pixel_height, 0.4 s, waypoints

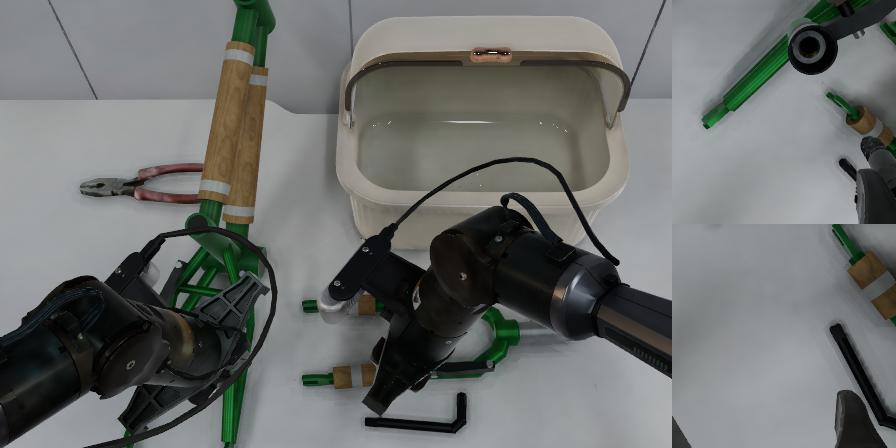R 22 692 276, -28 96 -1, 54 17 83, 29. L -138 653 270, 19 94 30, 68 -34 65, 20. Camera 852, -5 84 54, 100 5 0

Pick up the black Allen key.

R398380121506473484499 L212363174504500516480
